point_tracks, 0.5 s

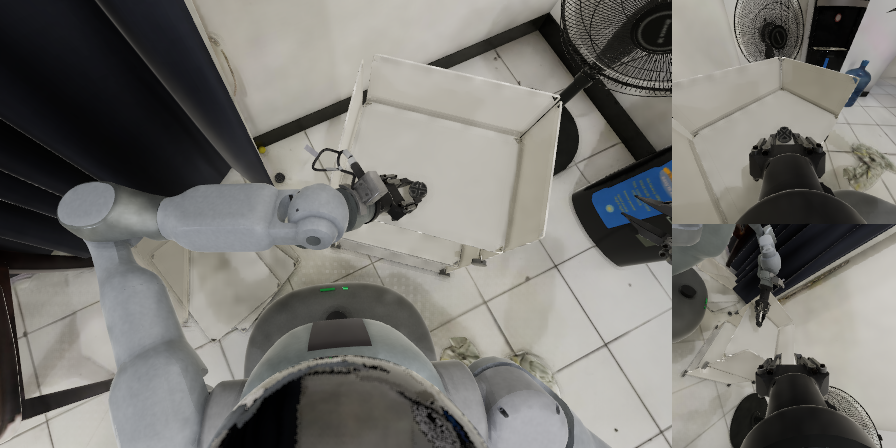R 431 -21 487, -54 -59 61, 6 -75 -66, 30. L 173 -73 736, 68 -21 70, 50 84 -23, 36. Camera 1243, 0 -24 -97
0: (743.5, 264.3, 0.414)
1: (626.5, 222.1, 0.503)
2: (649.1, 195.2, 0.471)
10: (383.8, 199.1, 0.652)
11: (423.4, 201.1, 0.730)
12: (409.0, 179.9, 0.743)

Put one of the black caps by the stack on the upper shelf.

0: (743.5, 264.5, 0.414)
1: (626.5, 222.2, 0.503)
2: (649.2, 195.2, 0.471)
10: (419.1, 165.6, 0.695)
11: (443.3, 162.6, 0.786)
12: (428.7, 149.6, 0.794)
